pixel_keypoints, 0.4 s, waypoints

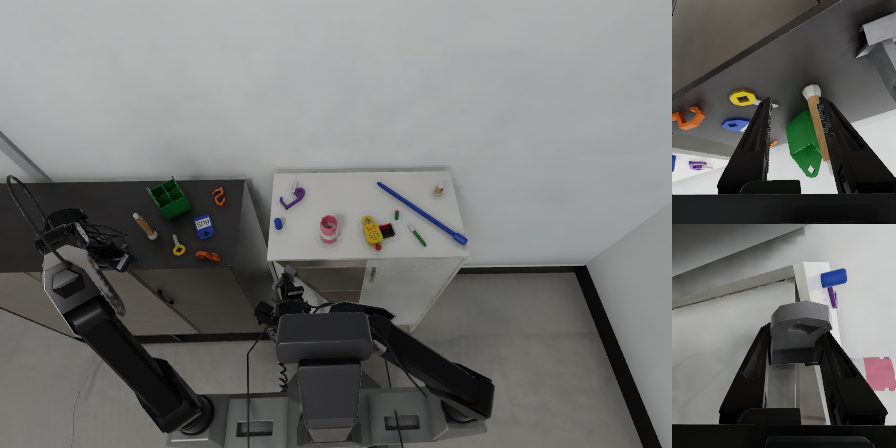R -148 160 1024, -39 -65 65, 26 -76 -60, 34. L -552 85 970, 5 15 99, -88 -47 11, 36. Camera 958, 1 -52 -86

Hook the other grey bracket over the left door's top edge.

R461636500447588490448581510 L230530500254527500277532503
